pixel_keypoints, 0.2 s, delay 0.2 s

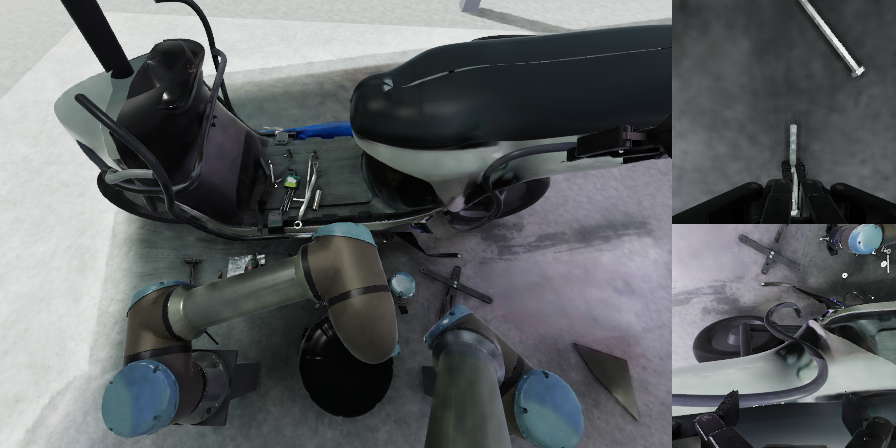R 427 -112 430, 2 -3 100, -100 -2 2, 88. L 261 314 1077, 18 41 89, -19 -88 44, 5. Camera 1131, -1 -45 -89

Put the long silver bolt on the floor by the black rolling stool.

L564606503561607505564621499
